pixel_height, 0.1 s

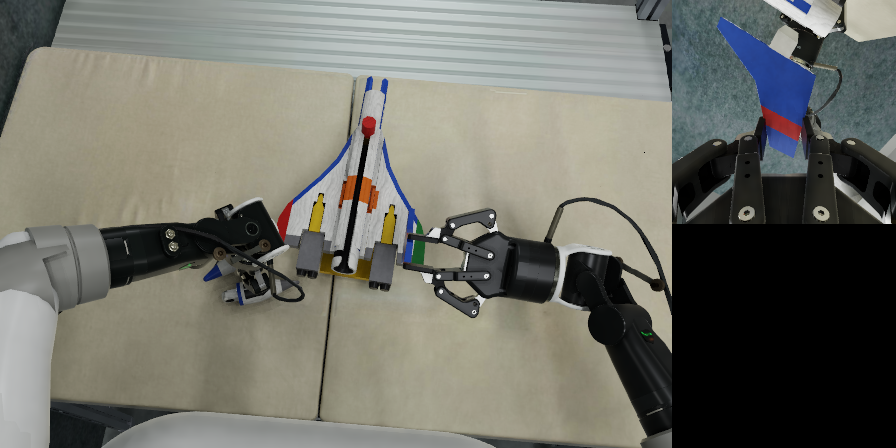R 97 735 279, -98 0 17, -15 49 -86, 34. L -156 931 341, -27 95 16, -45 -27 85, 36. Camera 962, 0 92 40, 100 0 0

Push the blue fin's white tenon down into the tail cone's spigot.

R414252227500500500466 L227252053502488502464
